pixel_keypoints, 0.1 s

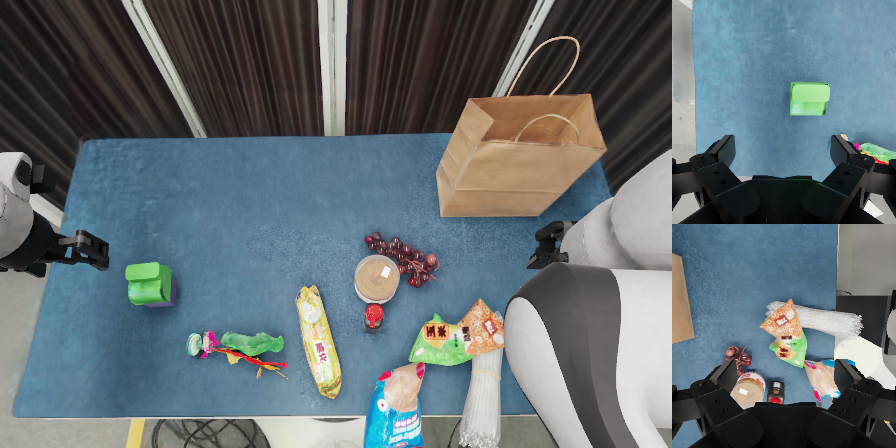R 255 95 548, 3 39 92, -2 92 -39, 85. L -388 62 653, 2 39 92, 99 -11 2, 85. Camera 857, -2 -38 -92

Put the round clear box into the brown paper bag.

R746572505695553504708677503 L184518500274556500203568500
